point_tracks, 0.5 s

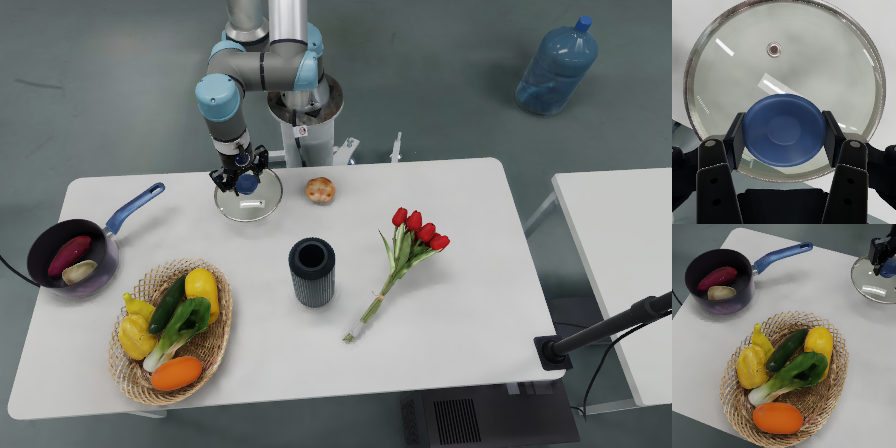R -219 -95 1026, -1 47 89, -81 52 -28, 59. Camera 960, 1 -48 -88
0: (236.6, 155.2, 0.920)
1: (260.4, 177.3, 1.037)
2: (232.2, 193.1, 1.015)

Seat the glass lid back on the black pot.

0: (235.5, 152.2, 0.909)
1: (252.4, 179.1, 1.020)
2: (238.5, 186.9, 1.009)
